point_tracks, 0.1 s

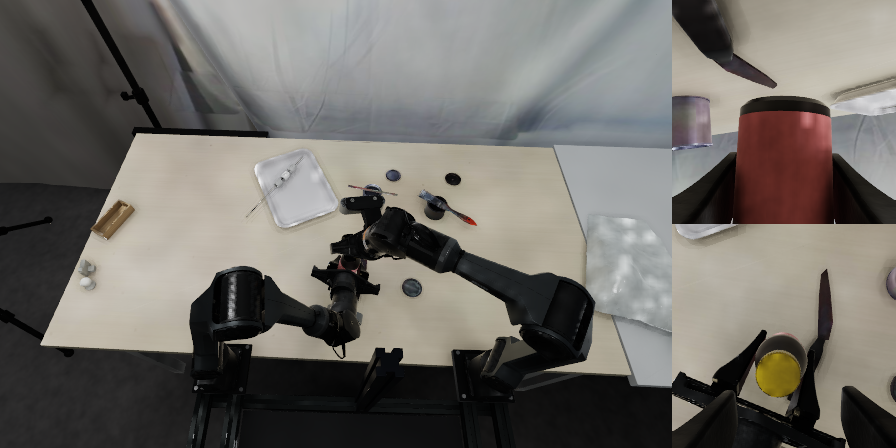R 57 55 796, -18 21 96, 98 -9 20, 57. L 32 102 916, 14 -45 88, -96 -28 1, 49. Camera 931, 0 -52 -86
0: (377.9, 239.8, 0.681)
1: (345.1, 250.9, 0.789)
2: (378.9, 247.4, 0.804)
10: (342.8, 293.9, 0.810)
11: (335.6, 260.6, 0.916)
12: (361.8, 268.3, 0.916)

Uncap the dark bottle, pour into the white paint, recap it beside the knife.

0: (375.5, 241.5, 0.677)
1: (343.4, 251.5, 0.786)
2: (377.7, 248.5, 0.800)
10: (344.8, 293.7, 0.803)
11: (345.3, 261.5, 0.908)
12: (355.1, 264.4, 0.908)
